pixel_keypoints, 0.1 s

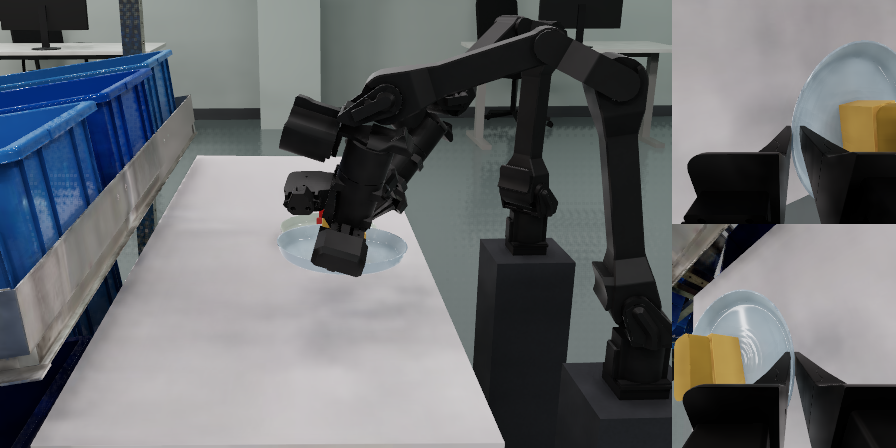R 29 -2 1204, -60 79 -7, 18 22 96, 2. L -3 49 1035, -25 77 59, 13 -57 81, 6. Camera 472, 0 -95 -30

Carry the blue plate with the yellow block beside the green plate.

R567403510520493511521496508 L524442512501544509500558514
